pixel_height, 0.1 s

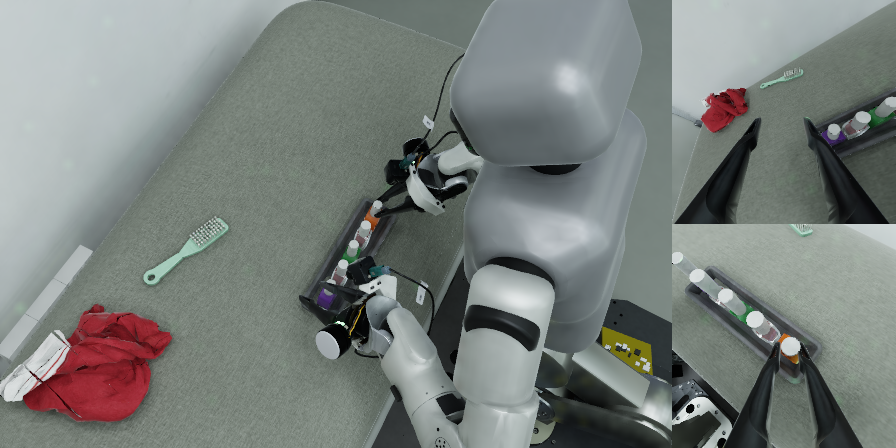R 69 1070 655, -78 62 -10, -18 -7 98, 16. L -29 997 468, -76 31 58, 65 40 65, 41. Camera 1131, 0 86 50, 100 0 0

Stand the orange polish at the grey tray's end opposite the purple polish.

R378209056500500500484 L317290134500500500501
